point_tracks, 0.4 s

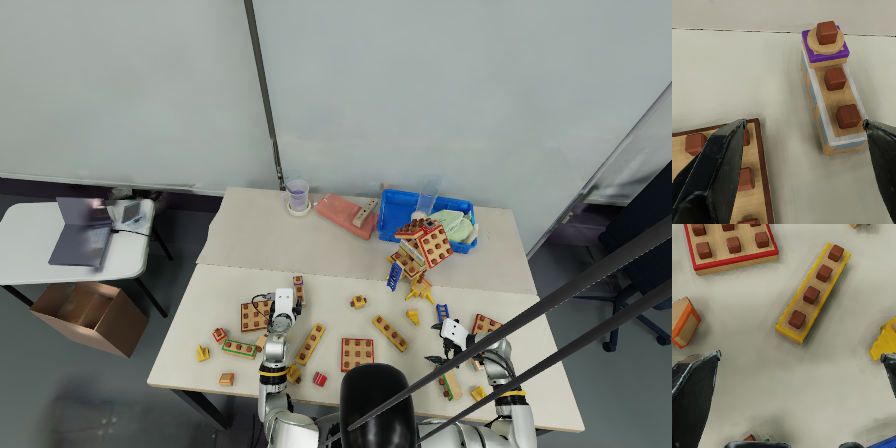R 263 324 921, -69 20 70, 34 -76 55, 82. L -147 234 1030, -2 -31 95, 100 4 4, 56. Camera 1016, 3 -66 -75
0: (474.7, 344.4, 0.837)
1: (428.5, 360.6, 0.892)
2: (435.2, 325.0, 0.949)
10: (282.9, 323.5, 0.915)
11: (300.3, 300.8, 1.031)
12: (275.3, 299.9, 1.028)

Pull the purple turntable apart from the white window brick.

10: (295.2, 313.5, 0.942)
11: (307.1, 291.2, 1.059)
12: (282.8, 292.8, 1.050)
